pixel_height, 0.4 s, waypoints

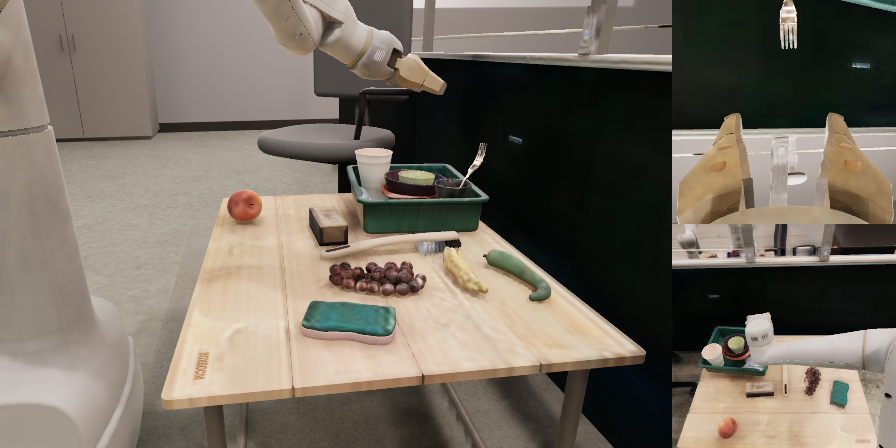R 176 64 984, 84 44 31, -35 0 94, 69. Camera 361, 0 33 94, 100 0 0

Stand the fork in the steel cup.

R428086296500500500501
